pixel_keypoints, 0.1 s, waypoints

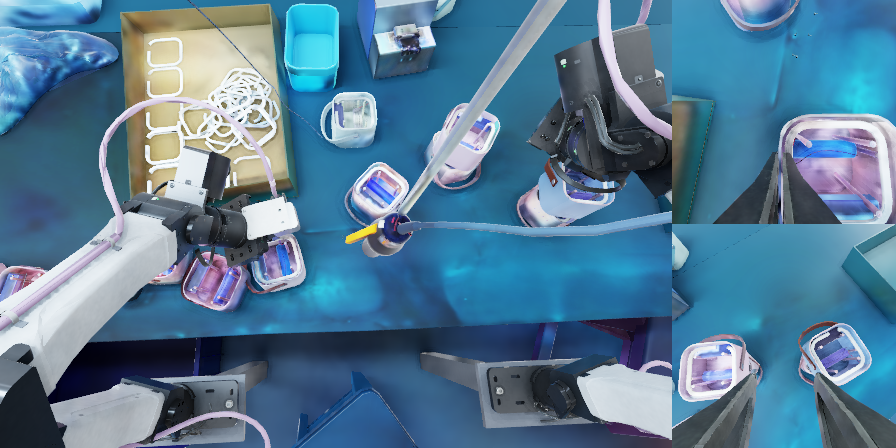R 331 -126 514, 36 -26 89, 82 54 -17, 44. L -112 21 639, 49 13 86, 27 92 -29, 2. Camera 691, 2 -29 -96

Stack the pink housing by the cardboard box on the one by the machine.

R754376498709351499754387498 L419443429470471441468458439
